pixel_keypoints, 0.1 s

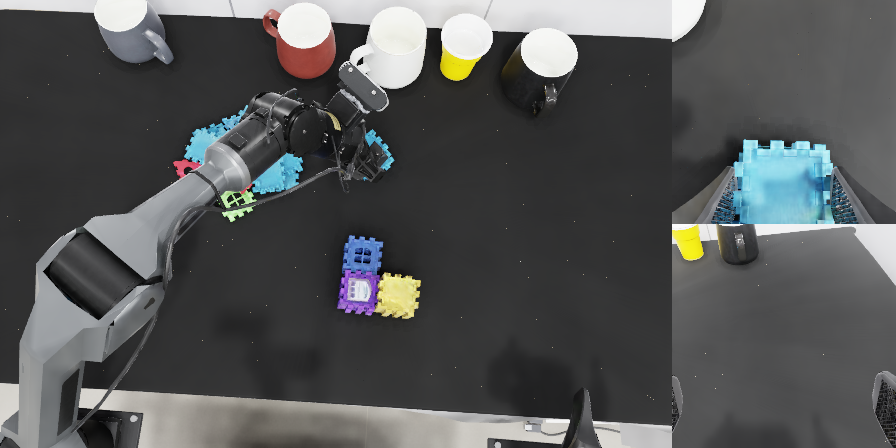R 302 191 566, 19 -72 67, 97 22 -5, 100. L 47 -112 822, 49 1 87, 61 71 -35, 49. Camera 798, 0 -28 -96

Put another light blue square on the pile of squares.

R820911500739763500854804500 L491375519545411517520373514
